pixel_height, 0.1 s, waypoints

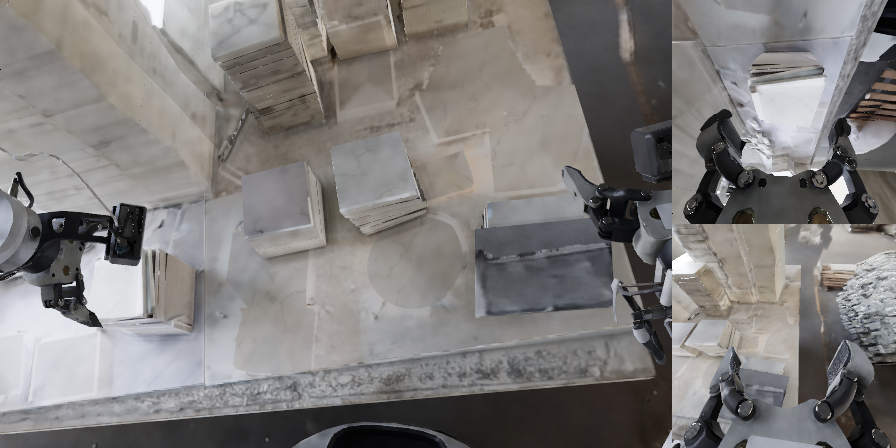R 155 490 245, -17 27 95, 99 1 17, 120. L -482 580 195, 0 100 1, 4 1 -100, 119. Camera 732, -24 90 37, 97 26 0

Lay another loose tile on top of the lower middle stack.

L106277148499501500501
